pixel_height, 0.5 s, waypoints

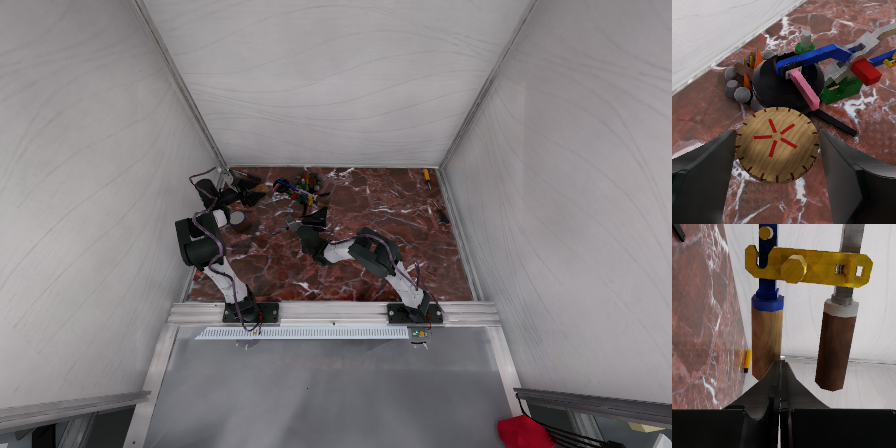R -39 825 561, 6 5 100, -4 -100 5, 0. L -302 779 629, 80 2 59, 59 1 -80, 56. Camera 964, 1 86 51, 100 -1 0

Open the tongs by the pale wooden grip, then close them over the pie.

R321211092486500502500 L259189184500500500459
